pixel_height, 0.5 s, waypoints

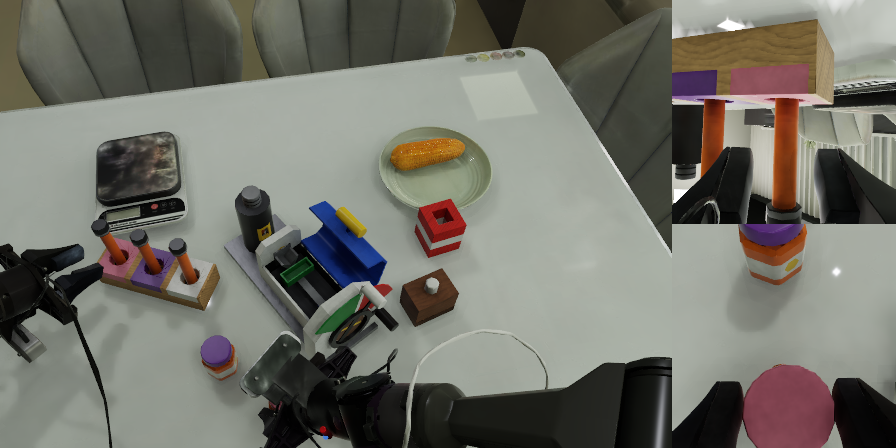R -65 699 225, -46 82 35, 60 0 80, 44. L -354 661 401, 57 42 71, -78 1 62, 29. Camera 743, 0 82 58, 100 0 0

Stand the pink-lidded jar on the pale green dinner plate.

R278387082501501501456 L083264082500500501501
